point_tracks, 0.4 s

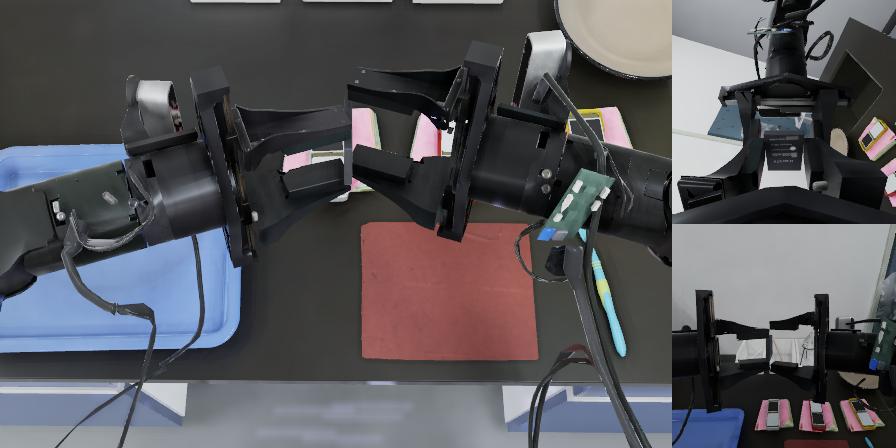R 22 -66 500, -93 -27 23, -1 -63 -78, 57. L -5 -47 482, 94 -27 21, 1 63 77, 33. Camera 854, -1 -38 -93
0: (542.5, 172.5, 0.473)
1: (366.8, 166.0, 0.530)
2: (370.0, 83.9, 0.470)
10: (149.1, 201.4, 0.457)
11: (329.3, 180.0, 0.503)
12: (327.8, 123.5, 0.462)

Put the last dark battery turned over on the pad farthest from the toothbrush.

0: (540.2, 173.3, 0.470)
1: (363.5, 166.3, 0.526)
2: (366.4, 84.8, 0.467)
10: (149.1, 201.4, 0.457)
11: (328.9, 163.4, 0.490)
12: (328.3, 142.0, 0.474)
